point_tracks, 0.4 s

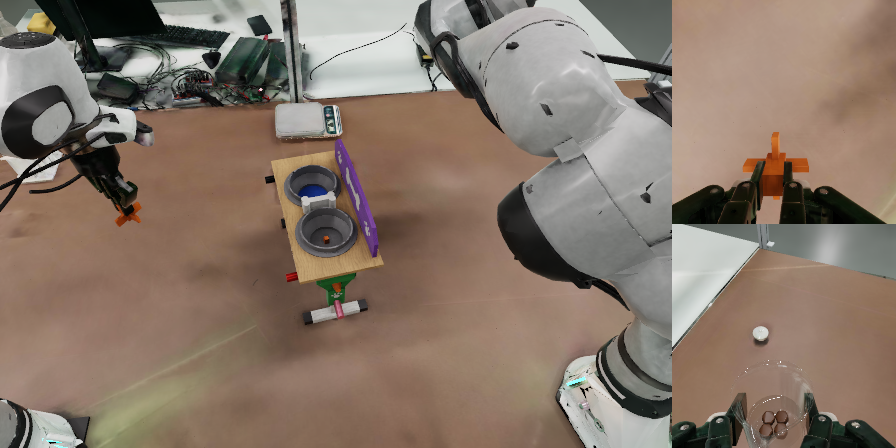R 387 -350 892, 59 24 77, 47 67 -57, 51. L -427 -36 866, 0 63 77, 86 40 -33, 18. Camera 857, 0 -62 -79
0: (506.1, 20.0, 0.800)
1: (510.4, 47.7, 0.912)
2: (535.3, 63.0, 0.872)
10: (98.1, 161.8, 0.773)
11: (130.2, 209.9, 0.859)
12: (117.0, 202.5, 0.872)

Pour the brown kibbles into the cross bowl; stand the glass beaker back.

0: (505.4, 21.6, 0.802)
1: (516.6, 53.4, 0.903)
2: (527.4, 60.0, 0.885)
10: (120.1, 157.7, 0.743)
11: (146.4, 206.7, 0.832)
12: (140.1, 201.9, 0.839)
